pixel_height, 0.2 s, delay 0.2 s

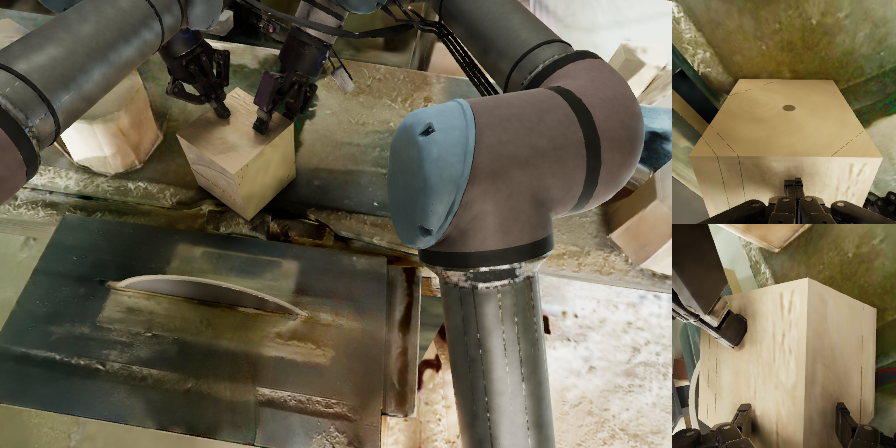R -83 647 560, -40 74 -55, 46 68 58, 69. L -165 615 572, 44 83 -34, 61 0 79, 1. Camera 760, 4 87 50, 100 -5 0

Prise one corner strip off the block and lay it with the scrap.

R273126119498497497457 L223111145500500500499
